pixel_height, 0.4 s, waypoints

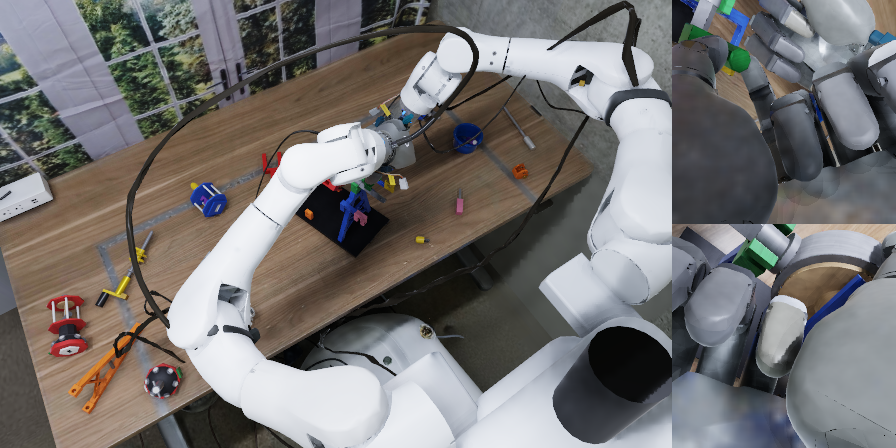R 20 888 640, -60 36 -72, -23 -93 -28, 77, tips -69 -111 238, -70 -206 237, -24 -130 145, -1 -129 144, 15 -132 138. L 81 822 589, -41 86 30, 64 3 77, 12, tips -51 158 218, -52 178 219, -26 152 124, -7 162 127, 13 158 114. Camera 1093, 0 87 50, 100 0 0

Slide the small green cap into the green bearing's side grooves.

R345173202500500499458t500501500i500500500 L372175259500500501488t500500500i500500500
